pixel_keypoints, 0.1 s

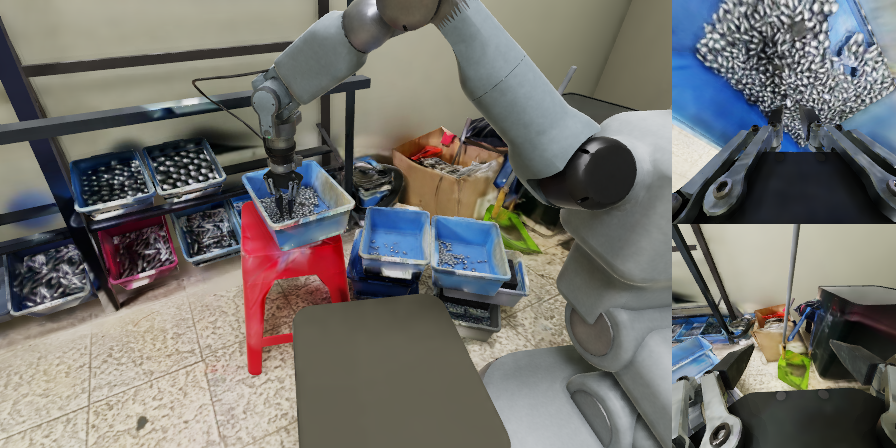R 821 -200 1056, -41 -28 87, 91 -25 34, 101. L -125 -27 926, -1 81 59, 96 17 -21, 21. Camera 984, 0 -81 -59

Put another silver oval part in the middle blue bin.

L447427508459491506441486508
